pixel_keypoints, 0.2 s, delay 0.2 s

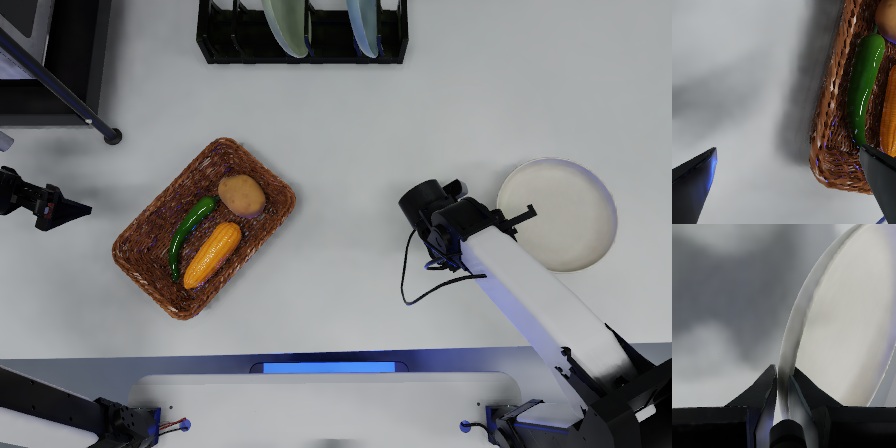R 268 15 694, 67 -7 74, 65 -42 -63, 5. L -412 -30 661, 47 11 88, 84 26 -48, 89. Camera 767, 0 -24 -97

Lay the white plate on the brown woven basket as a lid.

R624532489652520489662511494 L144450500255484498215458502
